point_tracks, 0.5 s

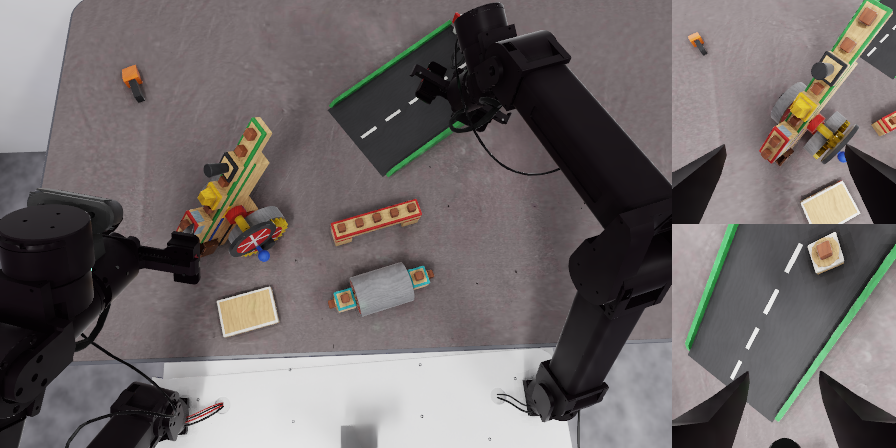R 181 -202 741, -16 -6 98, 89 42 17, 53. L -225 3 529, 10 -43 90, 99 15 -4, 91. Camera 765, 0 -30 -95
0: (474.5, 89.3, 0.623)
1: (422.8, 96.5, 0.735)
2: (459.0, 116.6, 0.747)
10: (93.9, 279.4, 0.421)
11: (197.1, 233.5, 0.527)
12: (109.9, 219.5, 0.531)

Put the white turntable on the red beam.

0: (483.7, 70.4, 0.659)
1: (445.0, 74.5, 0.776)
2: (486.2, 77.1, 0.774)
10: (94.5, 280.3, 0.420)
11: (199.4, 234.4, 0.525)
12: (111.7, 218.7, 0.530)
